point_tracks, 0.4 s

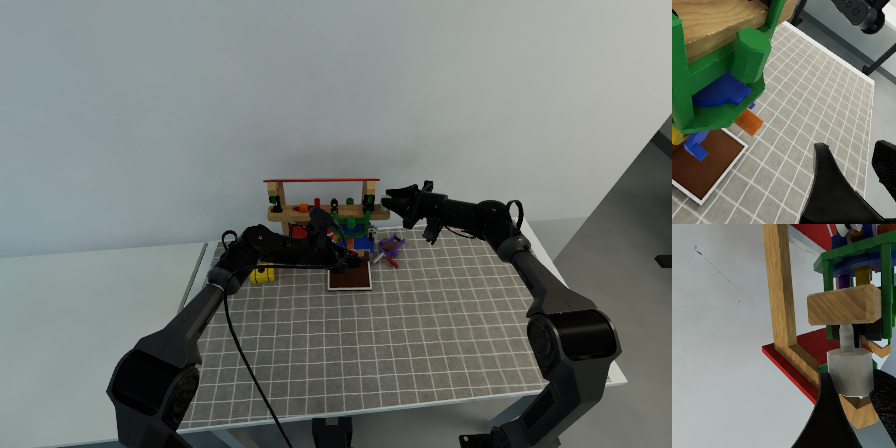R 123 -58 792, -85 -20 48, -48 66 -57, 24. L 34 76 765, 80 18 57, 51 31 -80, 34. Camera 889, 0 -67 -75
0: (441.4, 207.9, 0.734)
1: (392.9, 193.1, 0.804)
2: (385.5, 204.9, 0.779)
10: (305.4, 251.1, 0.696)
11: (357.9, 263.1, 0.743)
12: (344.8, 253.6, 0.786)

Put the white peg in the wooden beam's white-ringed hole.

0: (438.3, 213.2, 0.751)
1: (391.1, 199.4, 0.822)
2: (384.4, 209.9, 0.799)
10: (305.4, 251.0, 0.696)
11: (357.8, 263.0, 0.743)
12: (344.9, 253.6, 0.786)
